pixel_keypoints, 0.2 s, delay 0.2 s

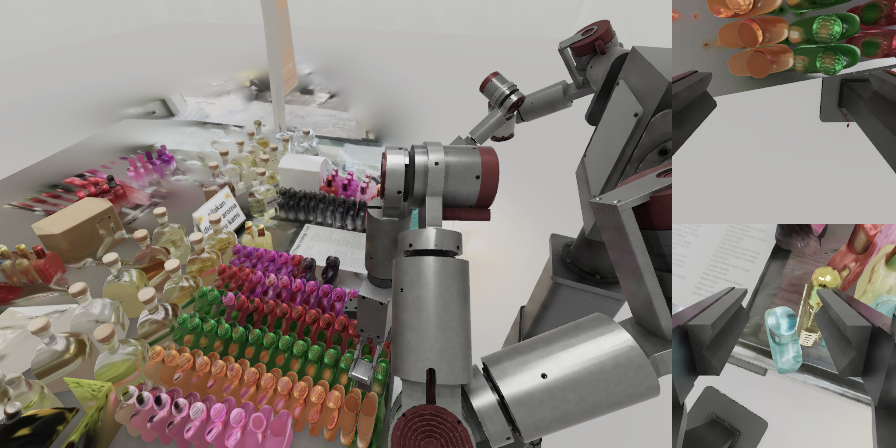R 246 -95 1092, -65 64 41, -9 -60 80, 42. L 65 227 585, 2 79 61, 42 -56 72, 82. Camera 715, 0 -80 -60

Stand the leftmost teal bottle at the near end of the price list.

R609416503583467499576449506 L544637500549670500528748500
